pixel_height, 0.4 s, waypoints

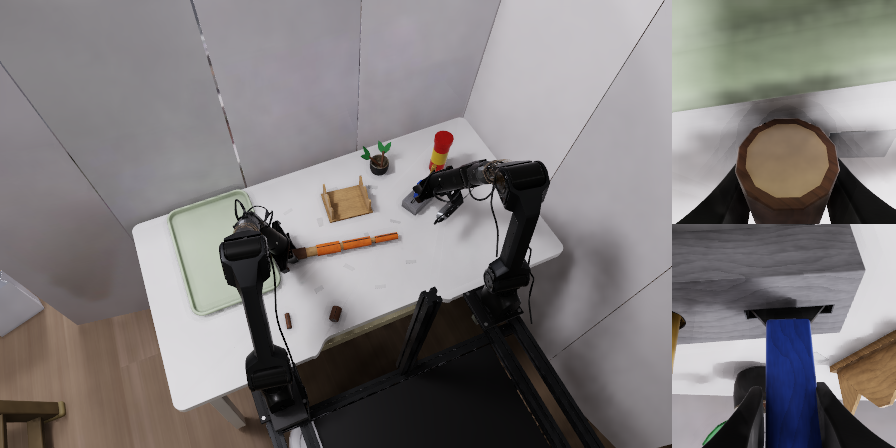R 249 1205 882, -48 79 39, -67 -5 -74, 22. L -133 1274 689, 44 89 9, -21 0 98, 34. Camera 1292, 0 85 53, 100 1 0

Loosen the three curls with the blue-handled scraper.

R420188087501500499492 L293255018500500500490
